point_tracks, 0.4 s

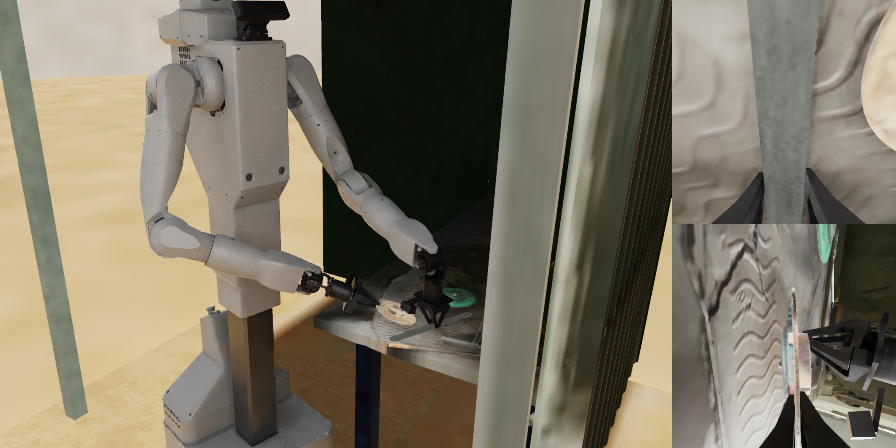R 122 242 1792, 93 35 6, 35 -87 -34, 3. L 291 293 1753, 10 91 39, -50 -29 81, 25. Base. Head 0 56. Camera 891, 0 -94 -34
0: (339.3, 290.3, 1.785)
1: (374.8, 307.2, 1.796)
2: (377.7, 300.8, 1.788)
10: (432.8, 287.4, 1.706)
11: (429.5, 319.5, 1.771)
12: (439.2, 326.0, 1.734)
base: (0.000, 0.000, 0.000)
head: (0.000, 0.982)

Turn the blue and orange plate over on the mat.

0: (339.3, 290.2, 1.786)
1: (374.2, 308.4, 1.799)
2: (378.3, 299.3, 1.787)
10: (432.7, 287.4, 1.705)
11: (428.1, 318.7, 1.775)
12: (440.7, 327.1, 1.727)
